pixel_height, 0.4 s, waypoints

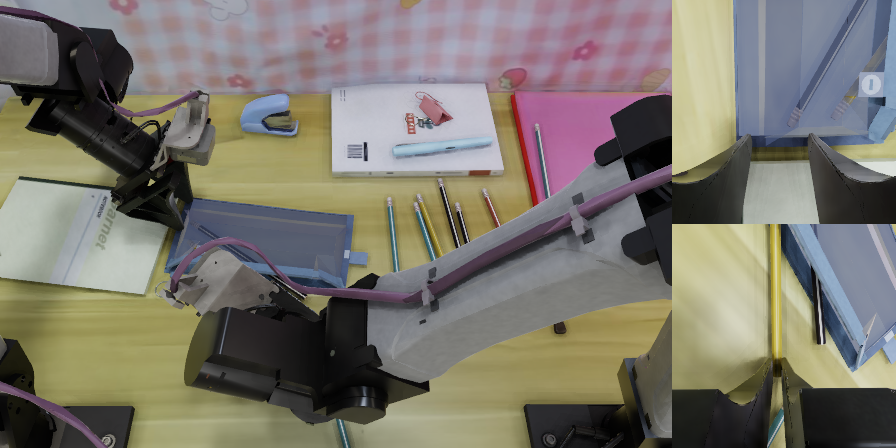R -53 570 262, -36 65 67, 61 -39 69, 6. L -196 566 426, 64 76 -8, -11 -2 -99, 42. Camera 590, 0 82 58, 100 0 0

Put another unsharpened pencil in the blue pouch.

R299304011504485488494 L177230001492500507499
